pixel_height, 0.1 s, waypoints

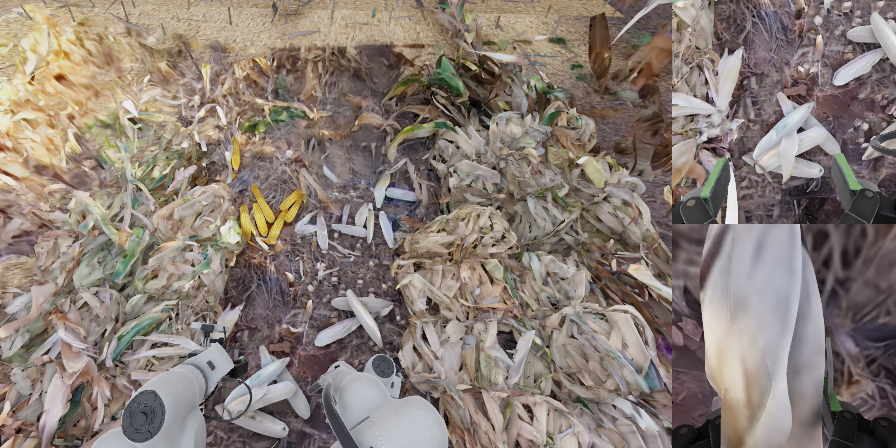R 113 1314 213, -8 100 -4, 48 0 -88, 65. L -293 865 219, 1 88 47, 100 2 -6, 90. Camera 1547, 0 79 61, 100 0 0

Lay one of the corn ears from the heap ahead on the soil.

R366393231500500500460
